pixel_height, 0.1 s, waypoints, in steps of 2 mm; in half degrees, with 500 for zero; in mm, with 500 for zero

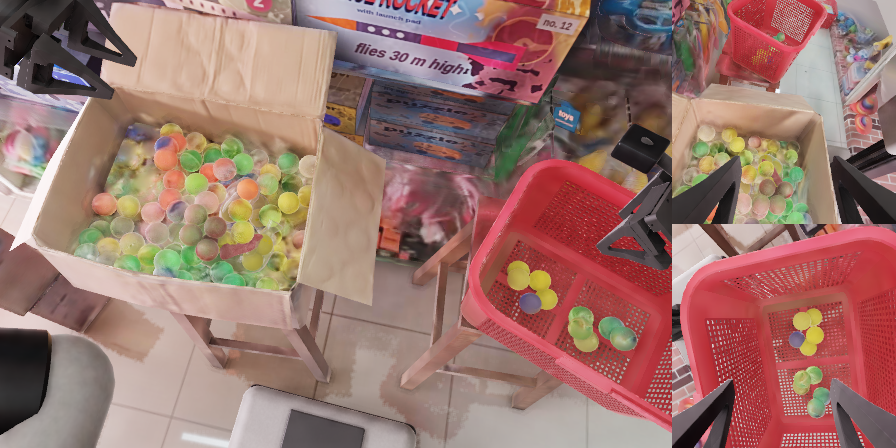R 346 562 237, -36 93 12, 67 16 73, 63. L -243 416 363, 83 50 -26, -15 -25 -96, 57. Camera 1558, -1 91 40, 100 1 0

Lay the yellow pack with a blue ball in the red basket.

done
